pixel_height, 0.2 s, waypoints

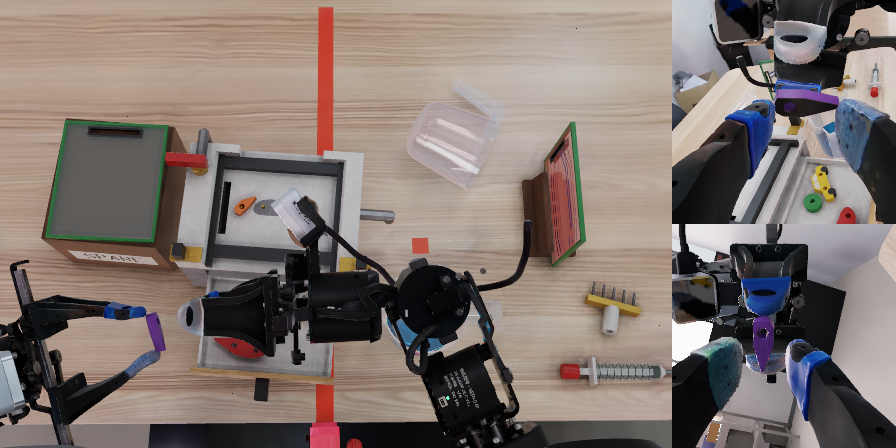R -122 617 112, -100 1 -6, -1 96 30, 22. L -155 621 97, 96 -6 26, 26 28 -92, 31. Camera 896, 0 96 29, 100 0 0

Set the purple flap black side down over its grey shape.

R175317280501499500501 L145335275500499501490
